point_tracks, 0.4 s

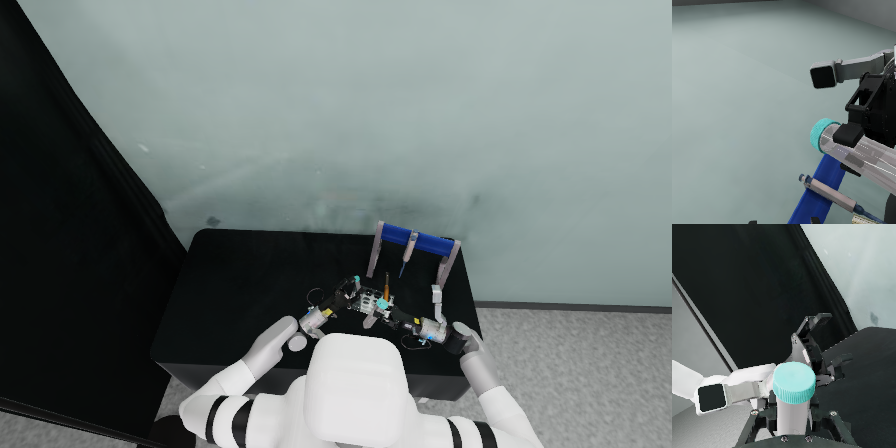R 131 269 1026, -94 -33 2, 14 -35 93, 28. L 63 199 1063, 78 -62 2, 53 68 51, 52. Camera 1215, 1 -63 -78
0: (415.4, 324.3, 1.023)
1: (378.3, 315.9, 1.004)
2: (378.7, 306.8, 1.048)
10: (326.4, 309.8, 1.061)
11: (361.3, 292.7, 1.082)
12: (350.0, 279.5, 1.045)

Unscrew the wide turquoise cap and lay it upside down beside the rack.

0: (418.3, 322.4, 1.007)
1: (380.7, 314.6, 0.991)
2: (379.7, 312.0, 1.010)
10: (328.6, 307.7, 1.067)
11: (364.9, 293.5, 1.074)
12: (354.4, 281.7, 1.033)
